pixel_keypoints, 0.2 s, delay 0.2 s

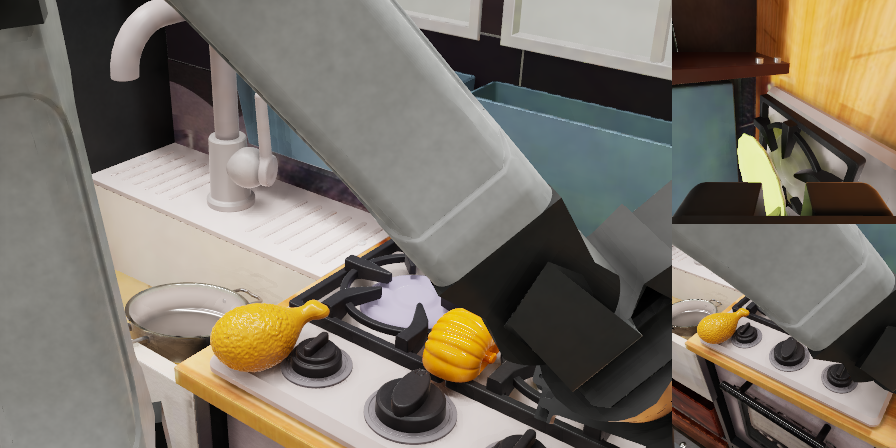R 157 83 577, 41 20 89, -31 95 -7, 3. Camera 398, 0 -89 -46

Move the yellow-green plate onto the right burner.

R699709518736701518728743518
